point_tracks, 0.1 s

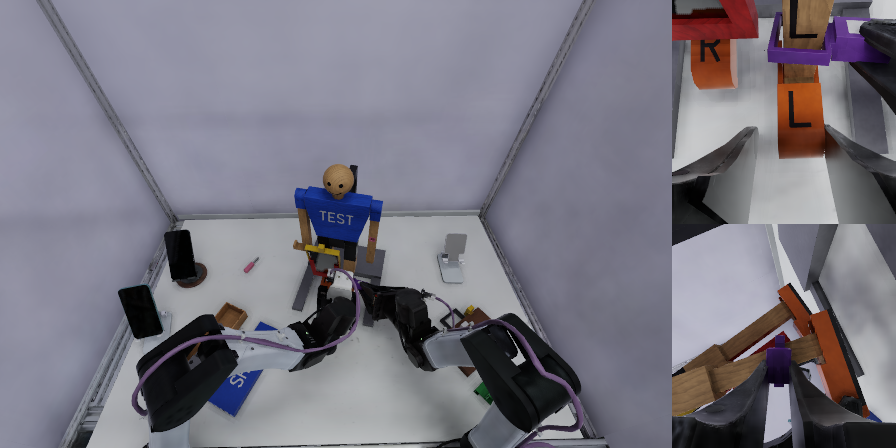R 80 174 848, -34 -39 86, -13 92 37, 15. L 14 219 847, 21 -35 91, 97 15 -17, 46. Camera 836, 0 -69 -72
0: (386.6, 316.0, 0.746)
1: (366.5, 282.2, 0.842)
2: (364.4, 293.1, 0.855)
10: (331.5, 334.0, 0.737)
11: (353.2, 306.8, 0.841)
12: (329.6, 302.0, 0.852)

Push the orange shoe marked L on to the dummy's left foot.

0: (385.9, 316.1, 0.747)
1: (365.6, 285.2, 0.847)
2: (364.4, 291.4, 0.854)
10: (330.9, 337.9, 0.725)
11: (353.8, 310.6, 0.829)
12: (330.1, 305.4, 0.841)
